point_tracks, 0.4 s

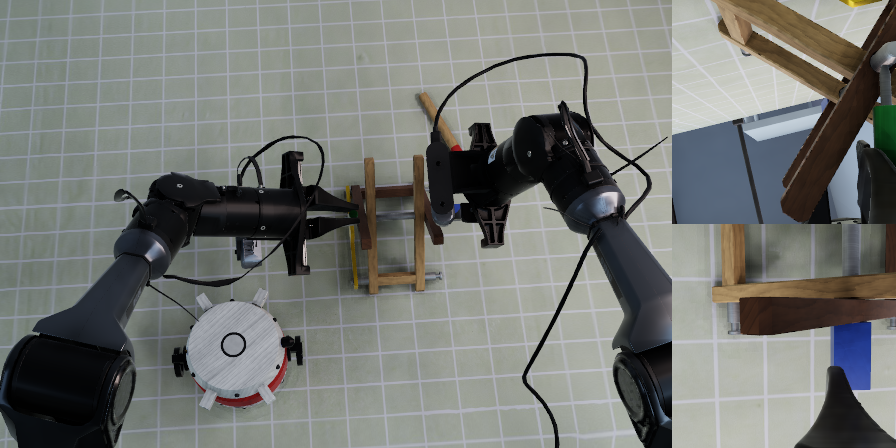R 152 -28 1033, -27 24 93, -7 -97 23, 30. L 13 -11 1023, 86 2 51, -6 -99 14, 10. Camera 1074, 0 -37 -93
0: (504.5, 172.0, 0.922)
1: (462.3, 221.3, 1.028)
2: (458.1, 181.7, 1.039)
10: (256.8, 212.8, 0.961)
11: (345.9, 203.1, 1.025)
12: (347.5, 227.2, 1.021)

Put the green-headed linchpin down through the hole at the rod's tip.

0: (504.5, 172.0, 0.922)
1: (462.2, 221.0, 1.028)
2: (458.1, 182.0, 1.039)
10: (255.9, 212.8, 0.967)
11: (344.8, 206.5, 1.030)
12: (345.9, 222.7, 1.027)
